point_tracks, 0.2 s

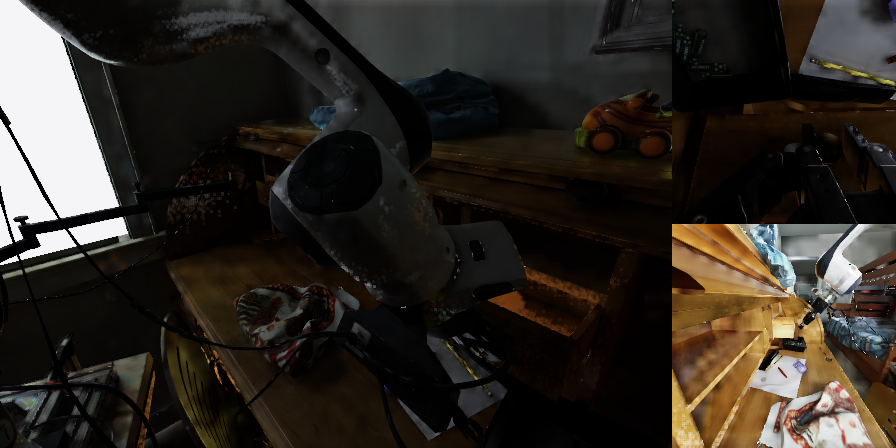R 180 155 436, 54 56 63, -60 -27 75, 21. Camera 521, -7 -92 -39
0: (441.4, 304.1, 0.360)
1: (486.3, 349.9, 0.420)
2: (458.0, 333.0, 0.451)

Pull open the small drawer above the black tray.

0: (425.6, 315.0, 0.346)
1: (467.0, 355.0, 0.415)
2: (453.2, 346.3, 0.430)
